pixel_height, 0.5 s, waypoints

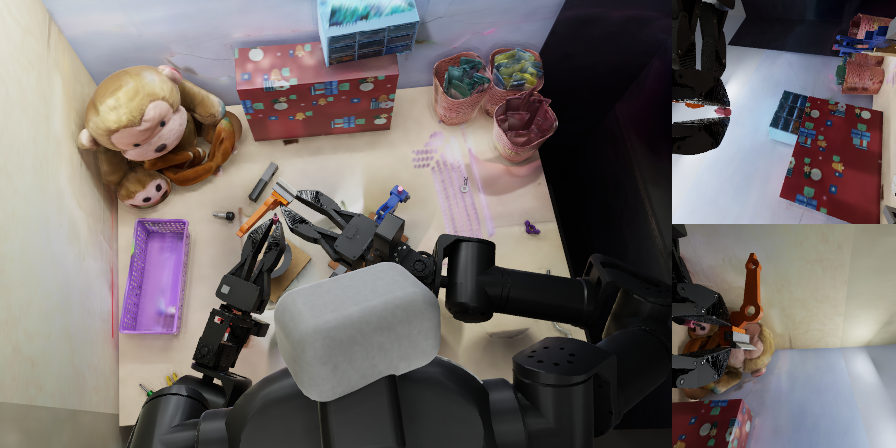R -96 899 382, -83 5 56, 56 7 83, 25. L -133 970 365, 39 -16 91, -89 18 42, 11. Camera 1266, -2 93 35, 100 2 0

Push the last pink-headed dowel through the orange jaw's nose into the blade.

R290203367500500500475 L276214317524515503489
